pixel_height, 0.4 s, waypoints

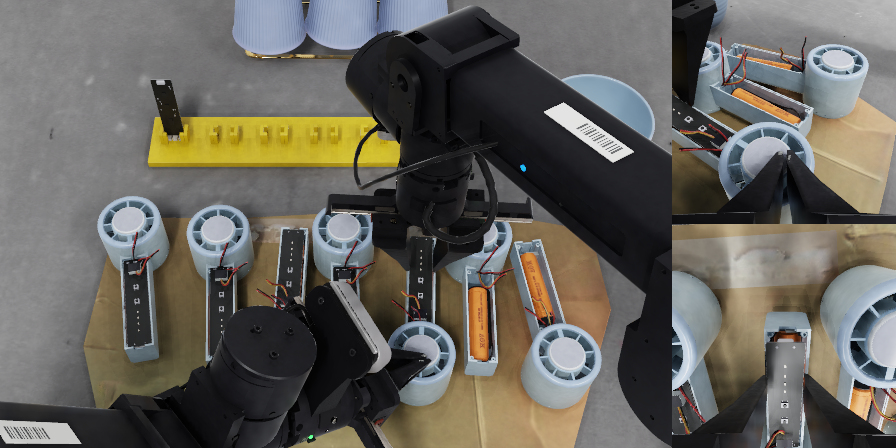R 77 643 386, 0 100 -4, 100 -1 -7, 20. L 63 632 277, 78 43 45, 49 1 -87, 0. Camera 700, 0 83 55, 100 0 0

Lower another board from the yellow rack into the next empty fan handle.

R422261056500500500515 L409374058497500503500
